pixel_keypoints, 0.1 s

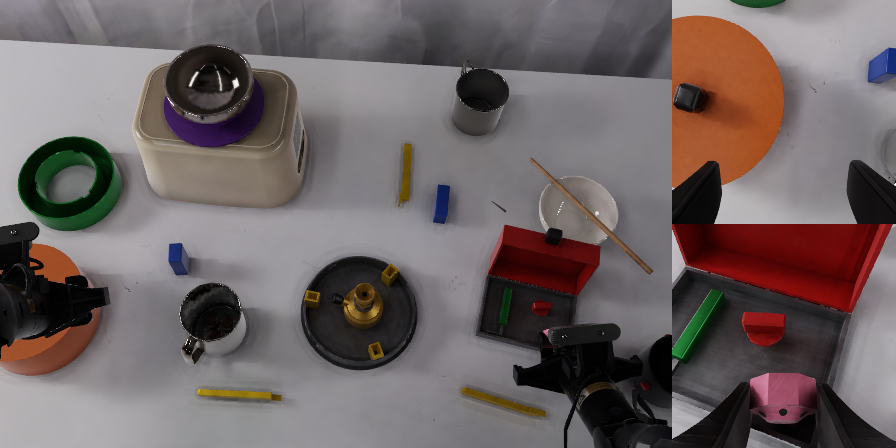R 309 163 980, -6 -38 92, 100 -8 4, 35. L -337 94 837, -7 4 100, 99 -15 7, 67. Camera 981, 0 -44 -90

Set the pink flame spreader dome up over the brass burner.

R758753486715676489730674487 L179629500257608500179627500
